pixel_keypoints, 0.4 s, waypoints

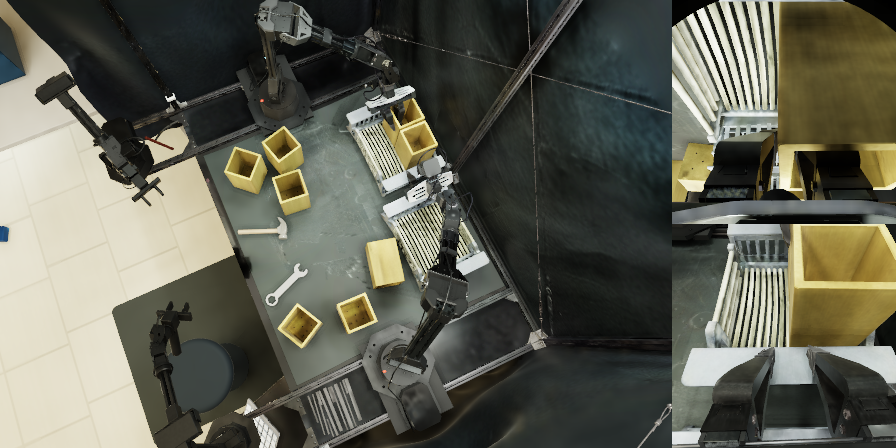R 245 -167 1410, -36 -61 70, 90 -42 9, 30. L 189 -307 1416, 24 70 67, 91 -41 11, 7. Camera 1426, 0 -24 -97

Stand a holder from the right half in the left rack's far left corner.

R594455506569429507580420507 L552305504560354504555357504
